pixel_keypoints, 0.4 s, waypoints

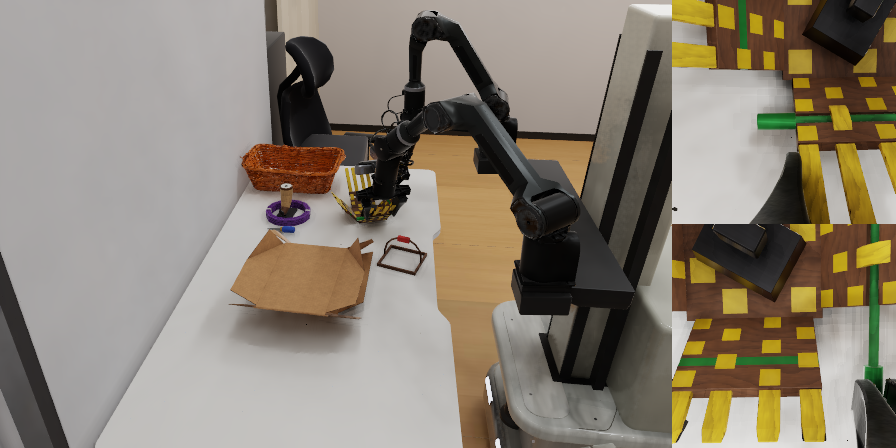R 157 -103 1641, -28 88 39, -27 -46 85, 8. L 117 -31 1487, -7 72 69, 96 -13 24, 71. Camera 758, 0 -87 -49

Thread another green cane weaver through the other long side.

R562389497550447500548443495 L549431500552481497534484504
